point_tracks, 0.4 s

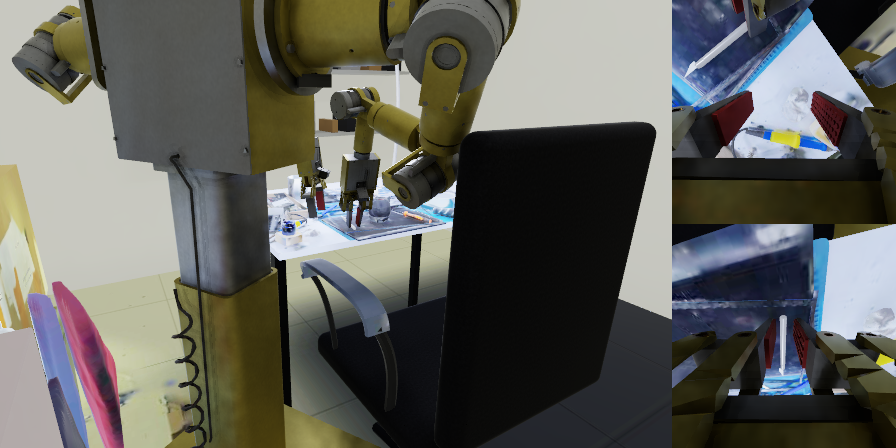R 51 -9 1172, -8 82 56, -96 9 -27, 19. L -53 -37 1155, 14 95 27, -28 29 -91, 63. Camera 384, 0 -95 -31
0: (358.3, 183.8, 1.104)
1: (360.2, 220.2, 1.177)
2: (347.2, 221.4, 1.166)
10: (310.7, 168.7, 1.123)
11: (312.4, 215.0, 1.117)
12: (321.9, 207.1, 1.193)

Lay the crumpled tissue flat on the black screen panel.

0: (370.7, 157.0, 1.071)
1: (373.5, 196.9, 1.140)
2: (358.6, 198.1, 1.129)
10: (303.3, 180.1, 1.112)
11: (308.1, 226.8, 1.106)
12: (313.2, 217.9, 1.185)
